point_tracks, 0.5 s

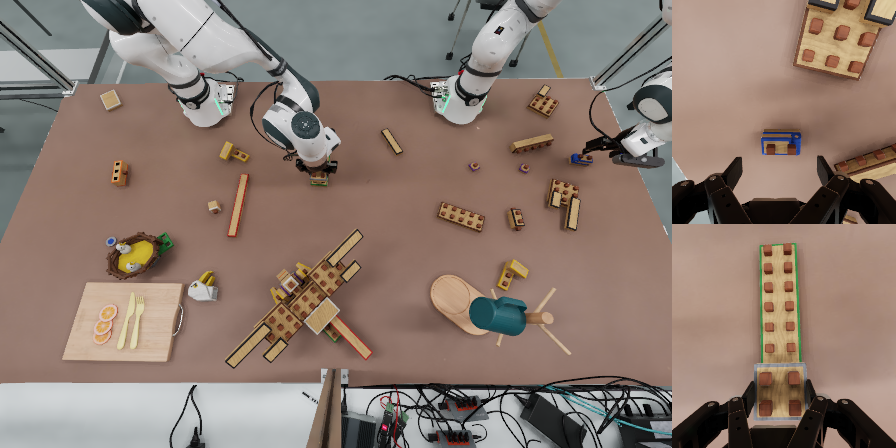R -63 -189 1009, 3 14 99, 100 7 -4, 63. L 943 -255 989, 6 9 99, -98 -16 7, 89. Camera 939, -2 -34 -94
0: (315.7, 160.8, 0.890)
1: (307.8, 172.2, 1.011)
2: (330.2, 173.6, 1.008)
10: (629.5, 140.7, 0.870)
11: (580.2, 151.6, 0.993)
12: (611.9, 155.8, 0.985)

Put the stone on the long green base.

0: (315.5, 160.7, 0.893)
1: (313.2, 172.3, 1.012)
2: (324.5, 173.0, 1.011)
10: (629.4, 140.7, 0.870)
11: (580.1, 151.6, 0.993)
12: (611.9, 155.8, 0.985)
